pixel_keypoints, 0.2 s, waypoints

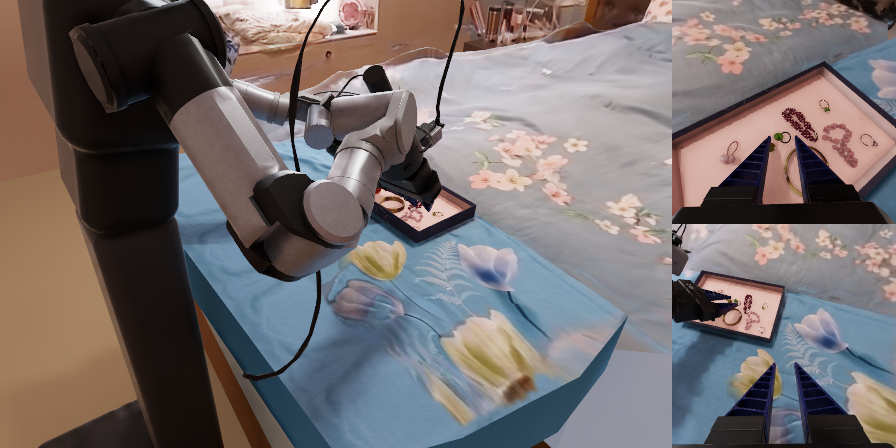R 166 -37 1019, 40 38 83, 76 36 -54, 29. L 170 -82 1306, 77 50 41, 7 56 -82, 37. Camera 695, 0 -83 -56

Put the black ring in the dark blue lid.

R567429500576466499595477502 L526400491564451490560431495
